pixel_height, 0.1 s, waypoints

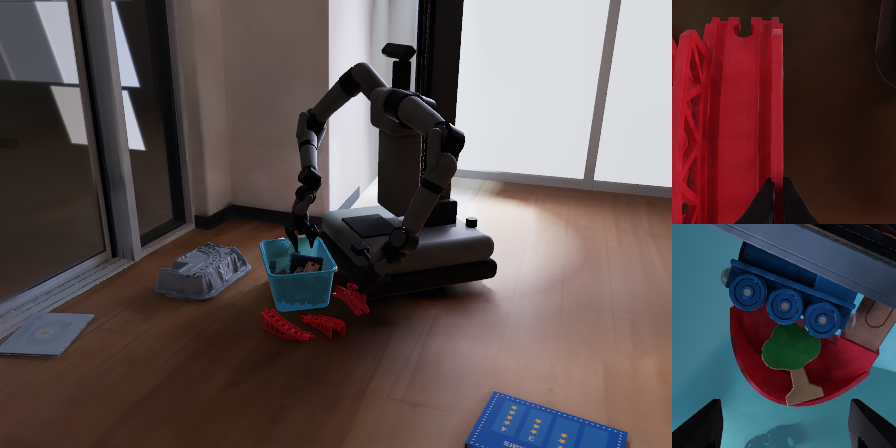R -113 782 1910, 8 99 6, -89 10 -44, 53. L 75 782 1573, -31 82 49, 87 3 50, 3. Base. Camera 908, 0 34 94, 100 0 0

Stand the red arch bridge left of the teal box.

R304247126500500501501 L360300094499503496497 B500500500
